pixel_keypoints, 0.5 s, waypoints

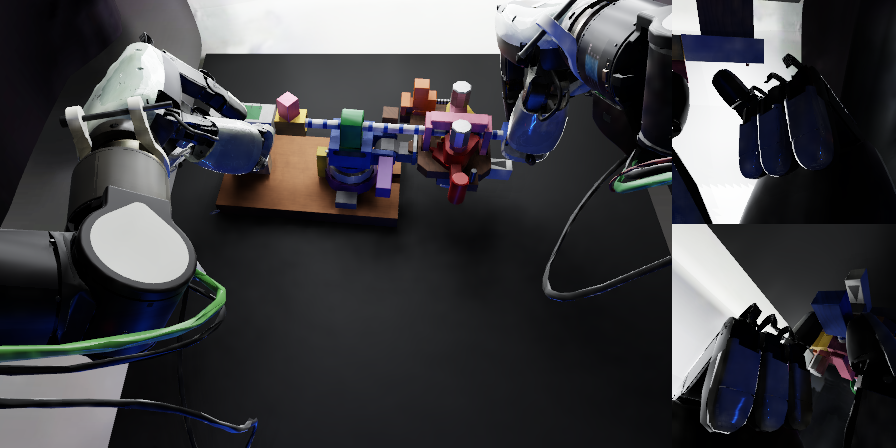R 161 -81 499, -45 42 79, -12 85 -52, 20, tips 40 94 67, 43 48 72, 23 74 4, 38 72 -10, 49 71 -26. L -76 -87 488, 77 -39 51, -62 -65 44, 18, tips 34 -95 73, 34 -49 74, 17 -76 7, 31 -76 -4, 42 -80 -24. Camera 463, -3 -56 -83

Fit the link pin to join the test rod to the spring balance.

R802230500683352490685377510t500501500m500500500 L281416498400325498429370492t500500500i500499500m500500500
